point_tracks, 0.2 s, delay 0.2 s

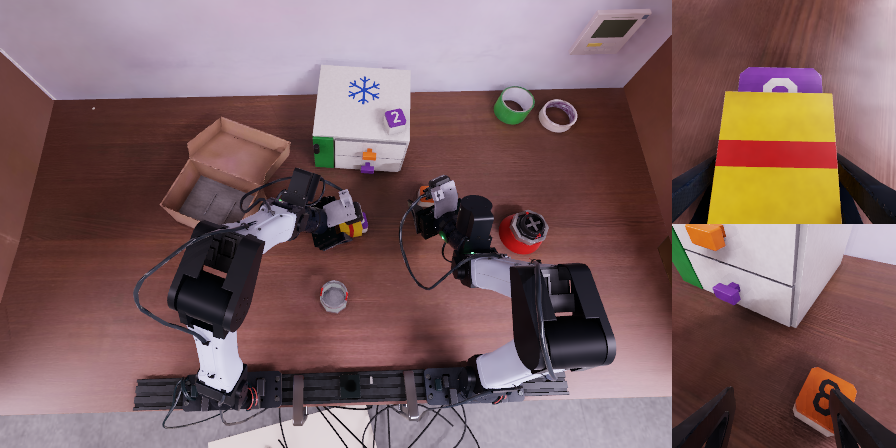R 203 -57 904, -37 -57 73, 90 -40 15, 61. L 21 7 936, 65 14 74, 23 90 -37, 63. Camera 894, 0 -36 -93
0: (453.4, 229.3, 0.817)
1: (407.5, 206.4, 0.898)
2: (437.8, 192.9, 0.911)
10: (309.8, 219.8, 0.847)
11: (348.8, 242.9, 0.920)
12: (340.7, 211.7, 0.951)

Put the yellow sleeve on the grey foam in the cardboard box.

0: (455.6, 221.3, 0.819)
1: (399.3, 215.0, 0.884)
2: (421.1, 189.4, 0.906)
10: (310.2, 218.6, 0.837)
11: (351.1, 241.5, 0.908)
12: (343.5, 209.5, 0.938)
